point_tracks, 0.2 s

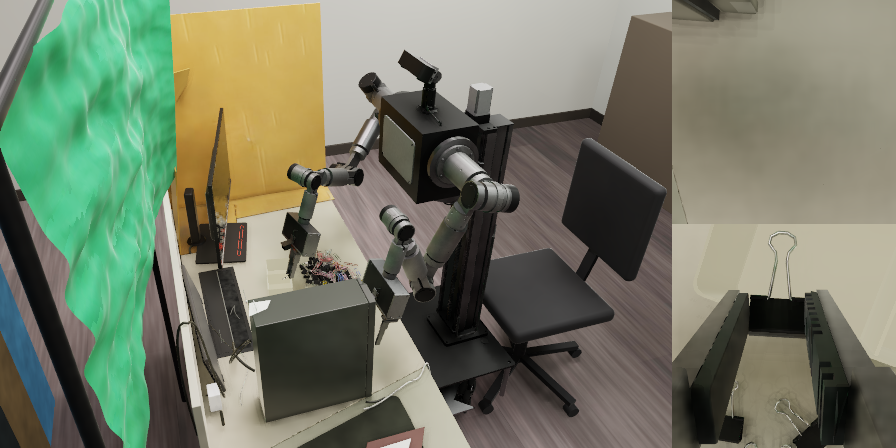R -144 152 1896, -25 91 33, -46 -42 78, 19. L 94 281 1617, -24 85 46, -36 -52 78, 92. Camera 1274, 0 -83 -56
0: (299.5, 238.0, 1.856)
1: (293.1, 275.1, 1.881)
2: (288.1, 269.3, 1.911)
10: (383.2, 292.5, 1.562)
11: (362.5, 314.9, 1.660)
12: (379.3, 342.1, 1.574)

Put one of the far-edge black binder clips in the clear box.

0: (296.1, 241.5, 1.851)
1: (286.3, 277.2, 1.881)
2: (284.5, 271.9, 1.908)
10: (383.2, 292.5, 1.562)
11: (362.5, 315.0, 1.660)
12: (379.3, 342.1, 1.573)
